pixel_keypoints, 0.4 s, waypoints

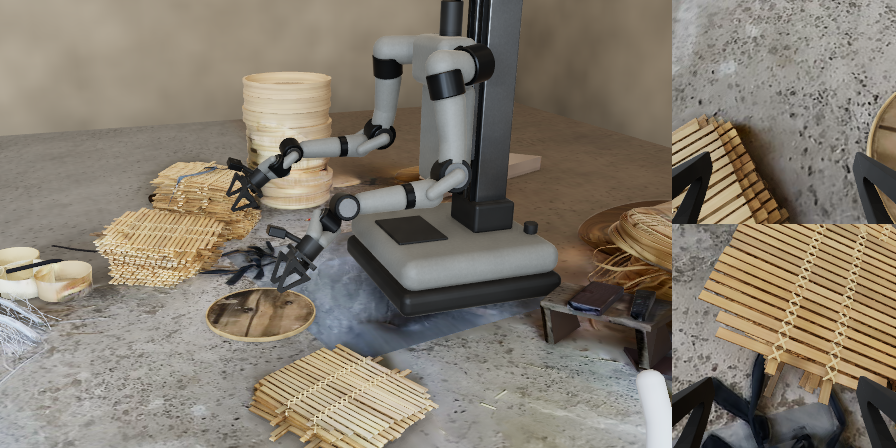R -320 -72 2134, -76 63 15, -28 -53 80, 89. L -137 141 1648, -66 75 -5, -25 -16 96, 89. Base. Camera 908, 0 -94 -34

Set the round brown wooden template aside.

R426433496403486493396463495 L473532508438578513445600514
